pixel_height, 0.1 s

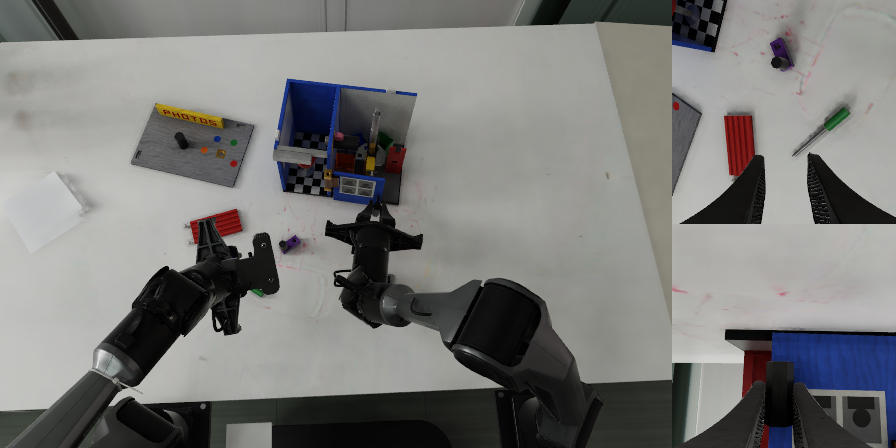R 79 906 361, 13 50 86, -99 -1 15, 16. L -146 798 224, 13 89 43, 21 40 -89, 24. Camera 957, 1 94 35, 100 -1 0

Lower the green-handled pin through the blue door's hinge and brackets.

R376210051500500500484 L239274138492518517505
